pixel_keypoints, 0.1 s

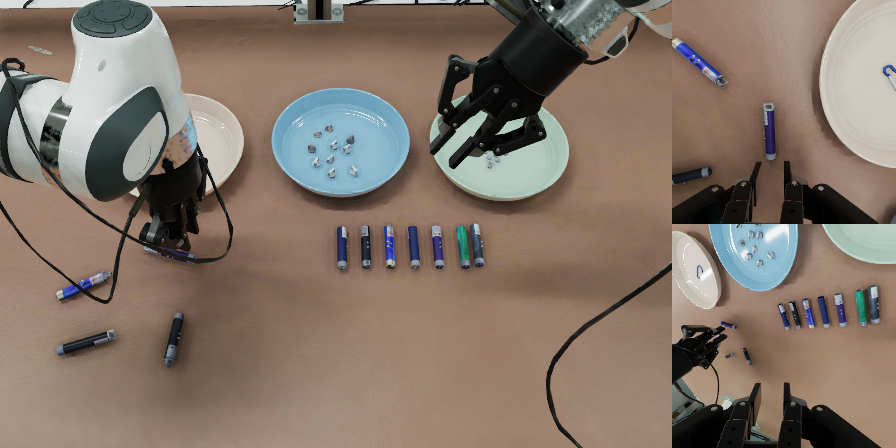R 125 -82 825, -59 65 48, 80 54 25, 25. L -191 13 945, 0 55 83, 33 -79 52, 25. Camera 854, 1 -55 -83

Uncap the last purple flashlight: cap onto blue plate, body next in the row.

R687270500594371499629410501 L328434496354496497337542495
